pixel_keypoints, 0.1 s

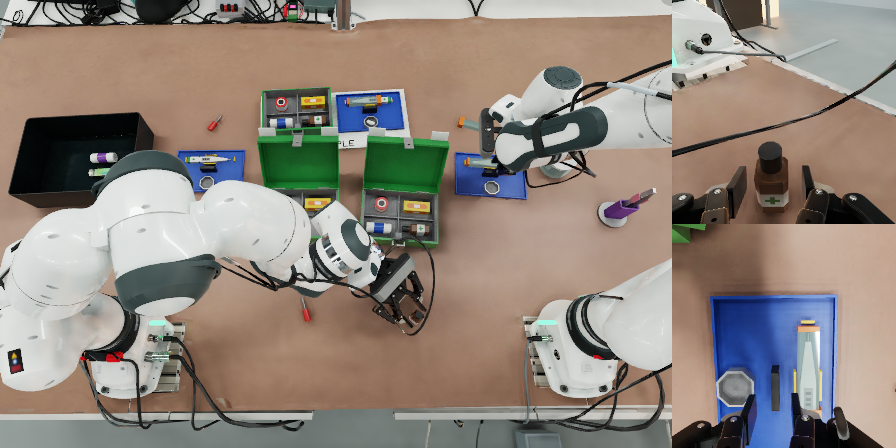R 439 -158 1090, 1 35 94, 9 -93 34, 33. L 194 225 979, 63 73 25, -69 68 -25, 50. Camera 1034, -1 -35 -94

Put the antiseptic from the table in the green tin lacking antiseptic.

R678379500660429499659399501 L549586500575642508582629498
